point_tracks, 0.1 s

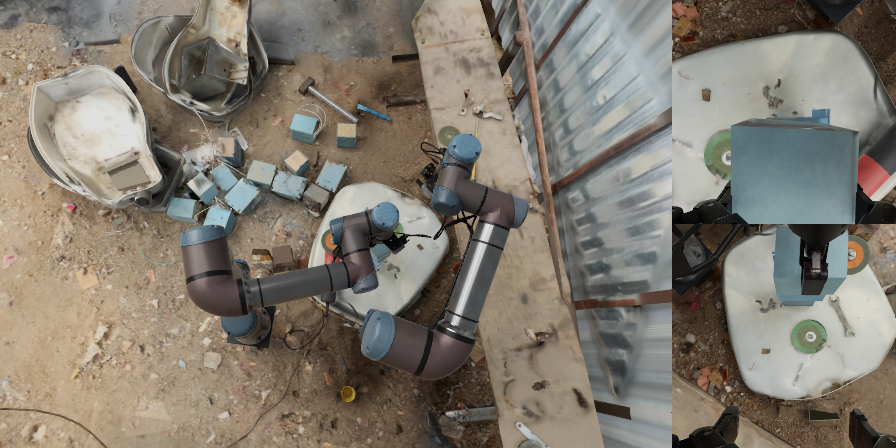R 314 -90 1277, 0 31 95, -61 -75 24, 88. L 141 58 1406, 1 26 96, -79 60 -15, 84. Camera 1615, 0 -30 -95
0: (445.7, 179.7, 1.162)
1: (447.6, 208.1, 1.264)
2: (424.7, 182.9, 1.290)
10: (380.0, 232.4, 1.290)
11: (365.2, 250.0, 1.398)
12: (388.5, 231.7, 1.414)

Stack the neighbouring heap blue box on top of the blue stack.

0: (445.7, 179.7, 1.162)
1: (447.6, 208.0, 1.264)
2: (424.7, 182.9, 1.290)
10: (379.9, 232.4, 1.288)
11: (369.4, 246.5, 1.398)
12: (383.8, 235.3, 1.409)
